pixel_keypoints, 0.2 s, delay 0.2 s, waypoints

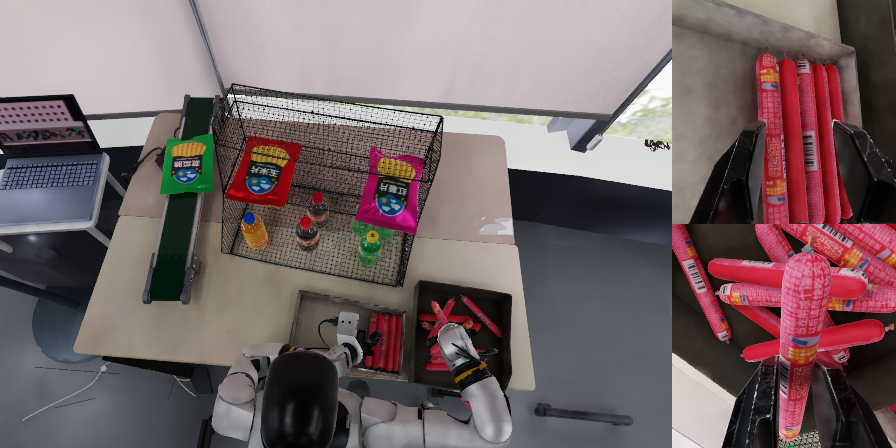R 281 267 1011, 19 10 98, -86 50 12, 16. L 89 278 1042, 55 -20 81, 82 -5 -57, 37. Camera 1113, 1 -44 -90

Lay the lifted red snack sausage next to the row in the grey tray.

R617672499616657500610663498 L508692495546661487525657495
